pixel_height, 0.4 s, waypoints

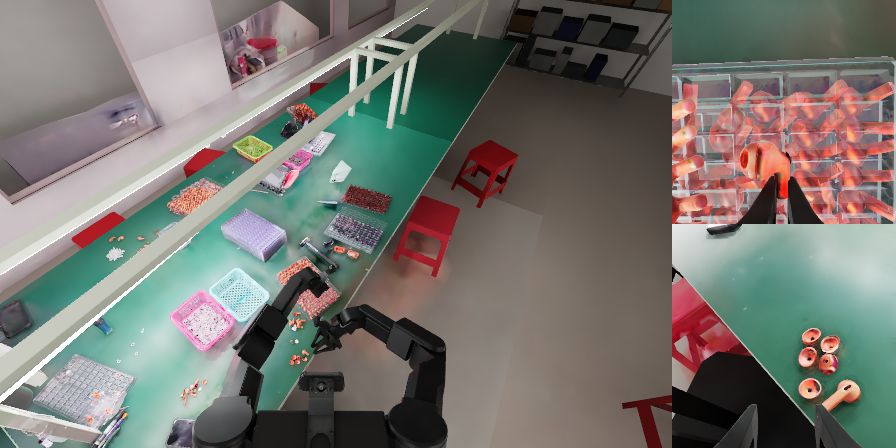R -62 1143 400, -75 47 -46, -30 37 88, 28. L -47 1170 657, 26 94 20, 62 0 -79, 5. Camera 1215, 1 75 66, 100 -1 0

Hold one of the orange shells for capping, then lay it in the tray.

R315348072500500500500 L322289045501500500495
